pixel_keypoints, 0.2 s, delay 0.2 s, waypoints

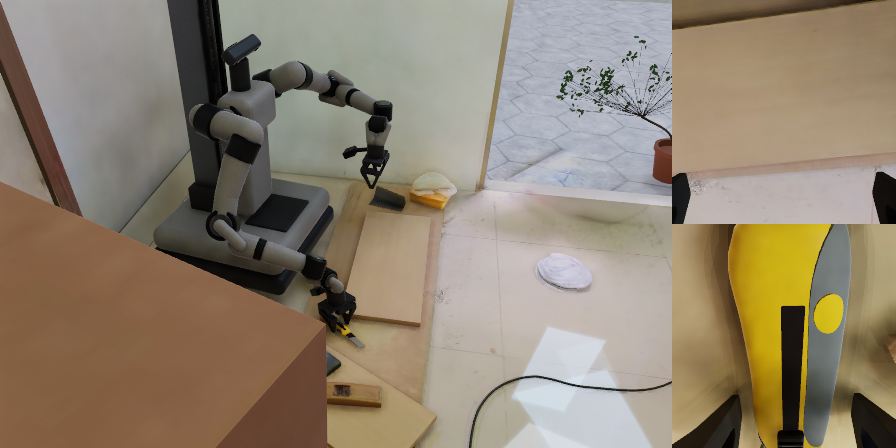R 11 311 1821, 11 89 45, 77 -36 53, 53. L 132 -152 2010, 2 83 55, 31 -53 79, 89. Camera 1309, 0 -83 -56

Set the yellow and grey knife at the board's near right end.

R499602500496657502511643498
